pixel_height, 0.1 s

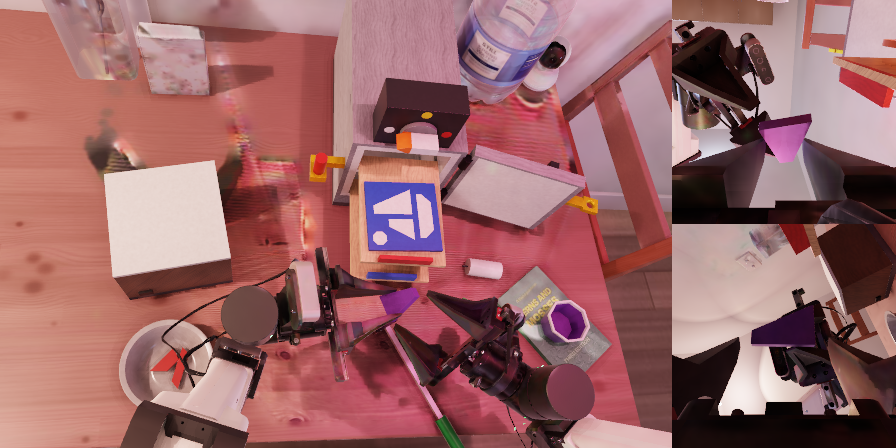R 201 655 164, -84 -11 53, -34 87 -36, 74. L 167 657 178, 99 -5 16, -16 5 99, 30. Camera 847, 14 91 39, 99 -15 0

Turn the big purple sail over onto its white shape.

R415313193500500500501 L390304190500500500498
